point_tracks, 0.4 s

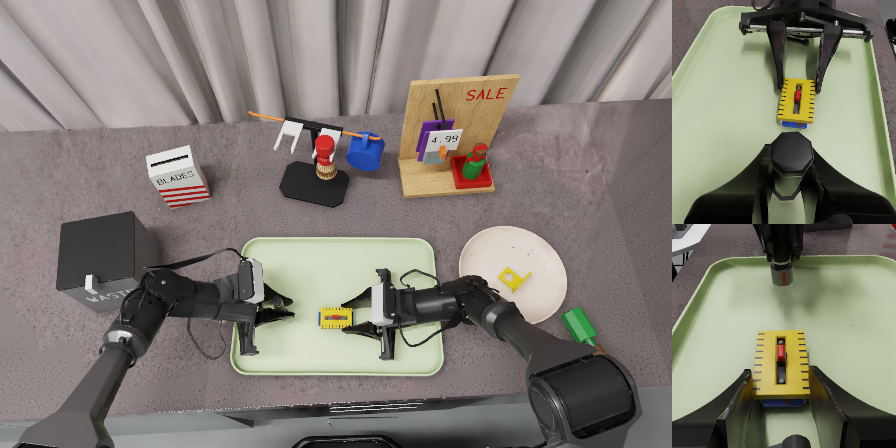R 24 169 842, -89 22 41, 0 -88 47, 37. L -90 148 807, 77 20 61, 11 90 -43, 16. Camera 848, -2 -46 -89
0: (412.7, 308.0, 0.793)
1: (349.5, 333.3, 0.828)
2: (349.1, 302.3, 0.855)
10: (219.9, 303.3, 0.734)
11: (284.4, 319.9, 0.799)
12: (283.1, 299.7, 0.814)

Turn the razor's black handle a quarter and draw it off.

0: (412.7, 307.9, 0.793)
1: (349.5, 330.6, 0.831)
2: (349.1, 304.9, 0.853)
10: (222.0, 306.8, 0.749)
11: (285.2, 319.1, 0.816)
12: (284.4, 307.7, 0.825)
